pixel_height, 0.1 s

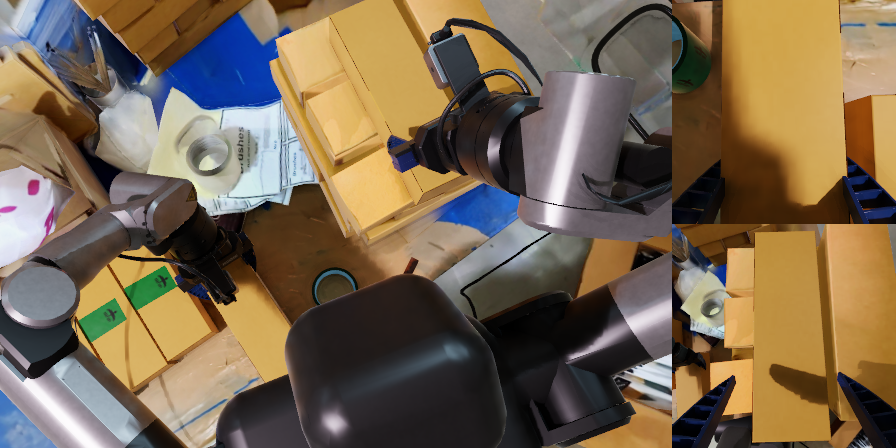R 123 672 264, -23 86 46, 90 0 44, 102. L -199 1076 110, 27 88 -38, -82 0 -57, 85. Camera 1145, 0 98 20, 100 0 0

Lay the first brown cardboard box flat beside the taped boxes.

R434125473500500500501 L231281063500500500486
